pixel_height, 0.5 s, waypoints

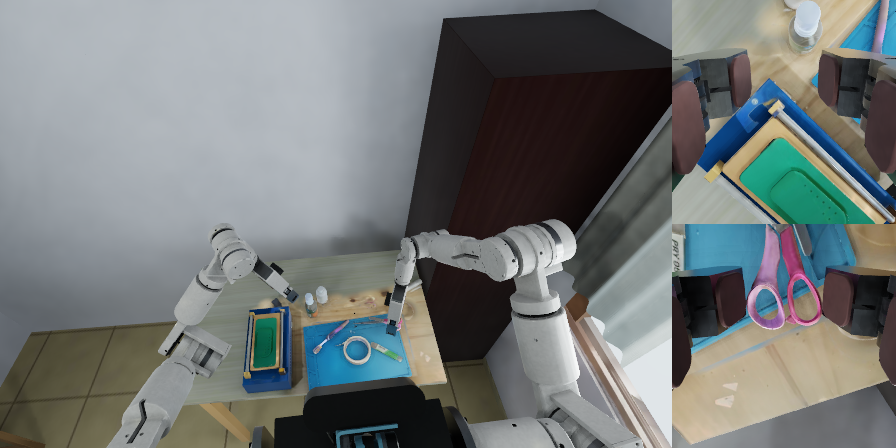R 179 1209 596, 0 100 0, 37 0 93, 53. L -207 1049 637, 20 96 21, 74 0 -67, 60. Camera 1257, -2 74 68, 100 3 0

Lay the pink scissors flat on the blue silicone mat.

R395324049500501500499 L287293208500500500501
